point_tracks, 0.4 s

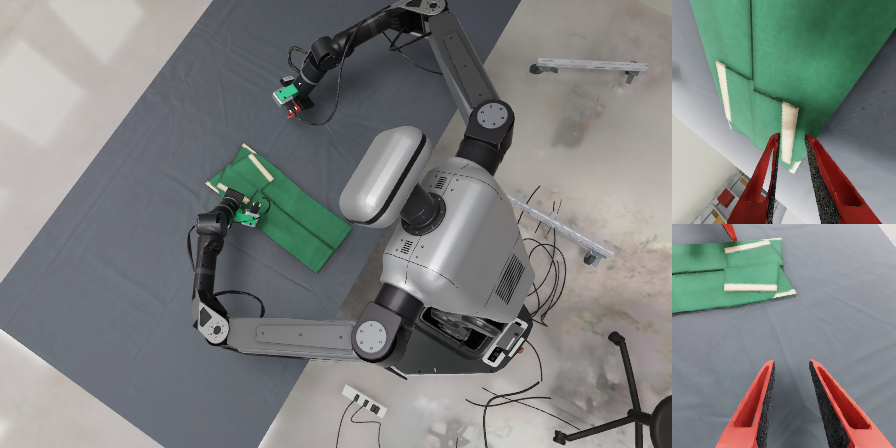R -144 -338 1356, -55 45 71, -60 -80 4, 36. L -300 -72 1366, 4 -33 94, -44 84 31, 26. Camera 1363, 0 -19 -98
0: (307.6, 82.2, 1.271)
1: (292.7, 116.8, 1.355)
2: (281.4, 101.8, 1.357)
10: (224.1, 211.9, 1.253)
11: (232.3, 206.4, 1.373)
12: (238.0, 193.0, 1.359)

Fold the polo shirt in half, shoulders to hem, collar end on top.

0: (300.0, 89.1, 1.270)
1: (285.6, 123.4, 1.353)
2: (274.3, 108.5, 1.355)
10: (222.6, 213.6, 1.237)
11: (230.7, 209.5, 1.359)
12: (237.4, 192.6, 1.341)
